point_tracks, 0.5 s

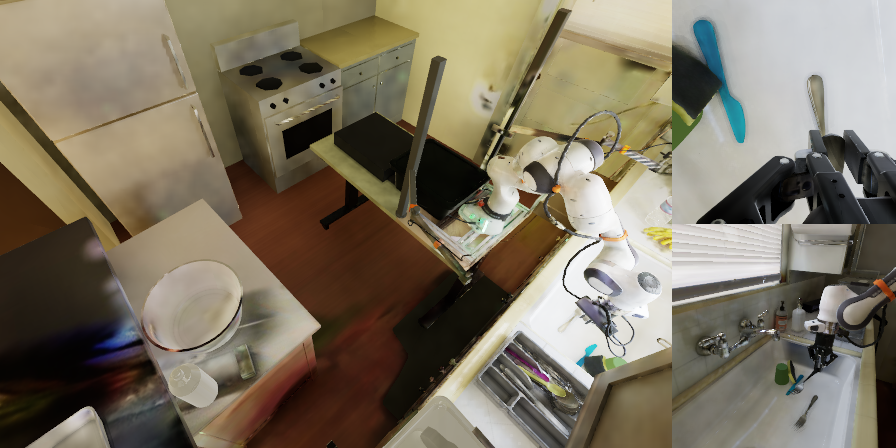R 971 368 1225, 9 56 82, -40 -73 55, 22. Camera 1348, 0 -62 -78
0: (604.9, 308.3, 1.126)
1: (590.6, 323.7, 1.214)
2: (581.7, 314.1, 1.236)

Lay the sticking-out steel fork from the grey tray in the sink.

0: (610.1, 315.5, 1.168)
1: (594.9, 326.9, 1.262)
2: (590.0, 322.7, 1.272)
